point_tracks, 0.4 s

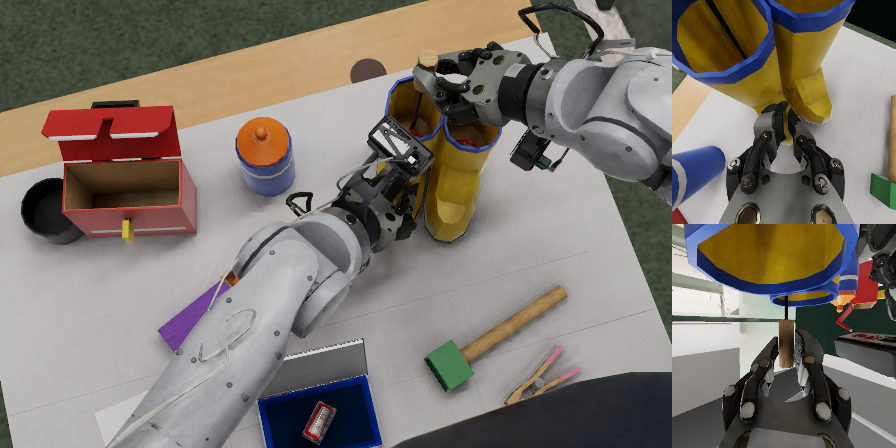R 101 -161 921, -67 -27 69, -55 80 -23, 21. L 86 -43 1025, 53 -40 75, 74 65 -18, 0. Camera 1048, 0 -27 -96
0: (521.6, 92.8, 0.838)
1: (439.9, 60.3, 0.926)
2: (420.0, 89.1, 0.916)
10: (356.6, 228.7, 0.935)
11: (413.8, 193.9, 1.023)
12: (401.2, 183.2, 1.027)

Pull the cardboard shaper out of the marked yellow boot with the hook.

0: (518.6, 101.9, 0.835)
1: (431.5, 75.6, 0.920)
2: (421.7, 89.8, 0.915)
10: (356.5, 229.4, 0.936)
11: (413.7, 194.9, 1.024)
12: (401.2, 184.2, 1.028)
